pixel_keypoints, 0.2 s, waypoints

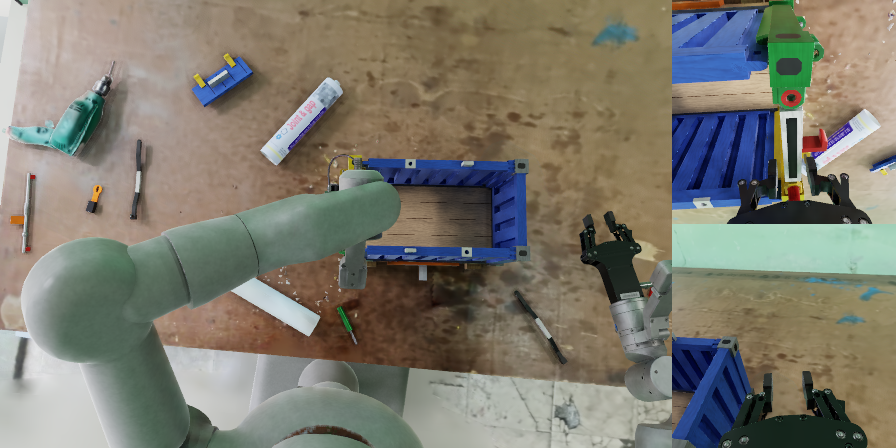R 442 -1 898, -14 -92 38, 99 -14 3, 29. L 33 -62 954, 1 -14 99, -100 -2 1, 29. Camera 1150, 0 -12 -99

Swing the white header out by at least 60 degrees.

R787602500746502500777496500 L521457509503448508533449508
